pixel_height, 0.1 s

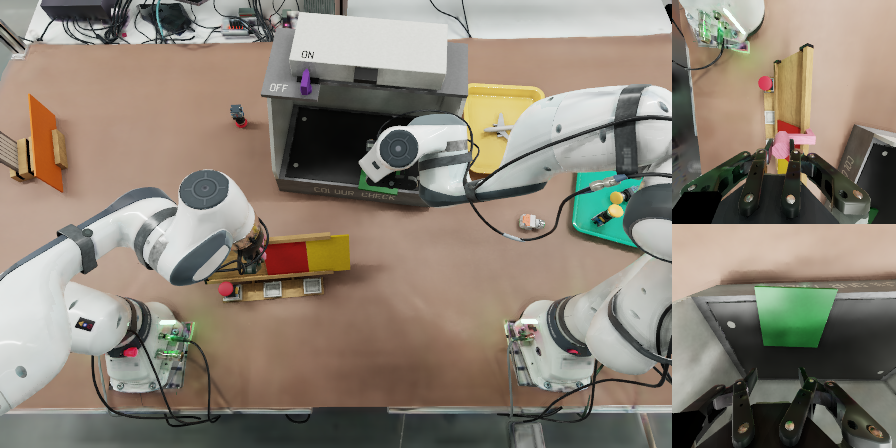R 144 886 552, 11 83 54, -99 4 13, 66. L -189 835 238, 1 100 0, -8 1 100, 26. Camera 1042, -1 94 35, 100 1 0

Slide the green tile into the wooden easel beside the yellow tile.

R387143152504500504501 L260254198500500501474
